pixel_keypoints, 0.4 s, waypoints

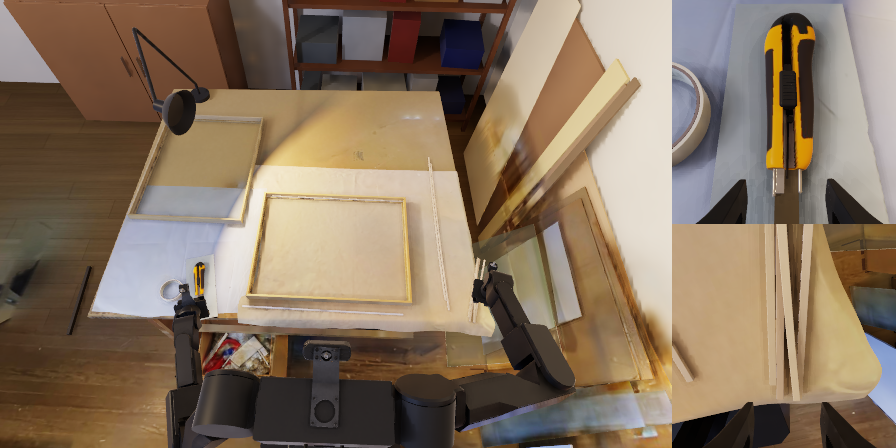R 491 264 1314, -2 53 85, 95 27 -15, 34. L -491 261 1357, -16 -32 93, 98 -19 10, 39. Camera 1330, 1 -53 -85

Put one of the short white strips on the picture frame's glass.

R652598527634616524647620526 L313615471335600480315606478
